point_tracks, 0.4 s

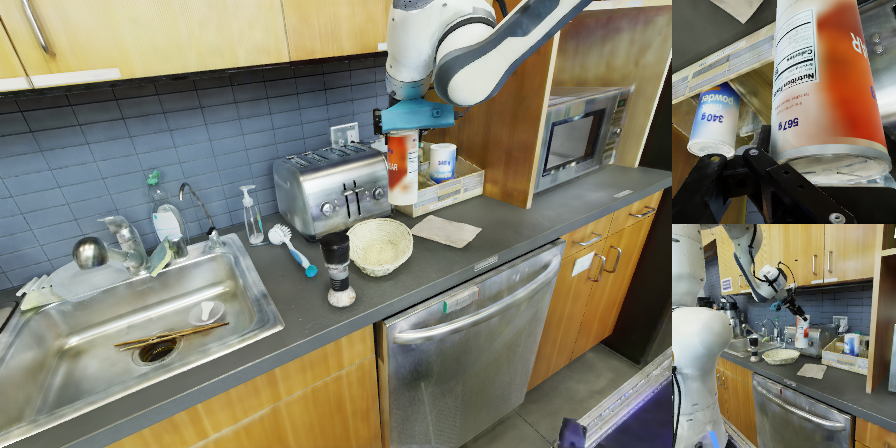R 164 -207 804, 13 42 90, -99 6 11, 76. Camera 450, -10 -89 -44
0: (405.8, 103.7, 0.696)
1: (422.3, 138.4, 0.798)
2: (383.0, 141.8, 0.809)

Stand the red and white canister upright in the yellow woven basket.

0: (383.7, 126.8, 0.633)
1: (392.2, 159.8, 0.743)
2: (368.0, 162.4, 0.745)
